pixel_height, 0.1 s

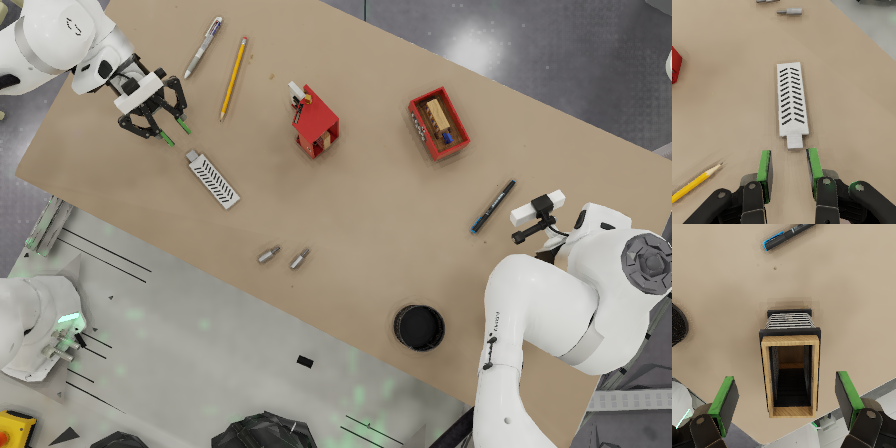R 341 1015 49, -2 100 2, 89 1 46, 80. L -304 1127 317, 49 66 -57, -76 0 -65, 30. Camera 1181, 0 99 13, 100 0 0

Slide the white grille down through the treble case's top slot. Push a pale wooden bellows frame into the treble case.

R546276166498500499501 L174135052500500500499
